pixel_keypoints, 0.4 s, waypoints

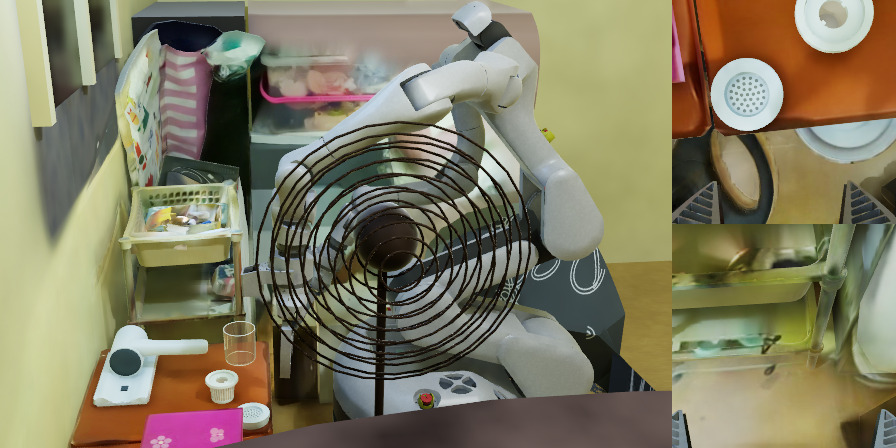R -122 265 2301, -50 83 23, -11 -32 94, 119. L -101 280 1633, -5 94 34, 0 -34 94, 78. Base. Camera 742, 0 -94 -34

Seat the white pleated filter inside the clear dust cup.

L453625500452685502449723498 B519495494
